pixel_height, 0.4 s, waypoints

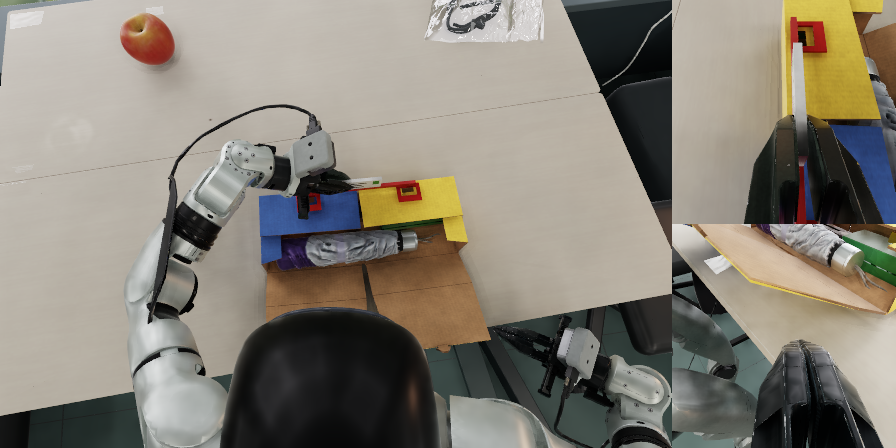R 247 616 33, -85 30 43, 46 1 89, 0. L 16 574 253, 86 51 8, 11 -4 -99, 5. Camera 671, 0 95 31, 100 0 0

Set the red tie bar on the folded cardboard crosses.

R503332055500500500500 L347179105503500499495
